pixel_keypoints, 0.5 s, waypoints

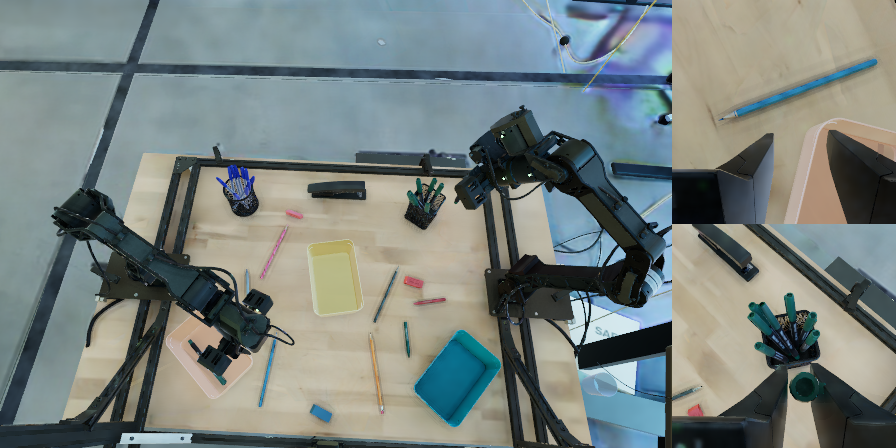R 300 -102 884, -35 -1 94, 76 -58 28, 11. L -194 271 895, 22 65 73, -51 71 -48, 28. Camera 1039, 1 -42 -91

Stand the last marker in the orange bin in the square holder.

R675422500631435502636428498 L338670485342698510363672507
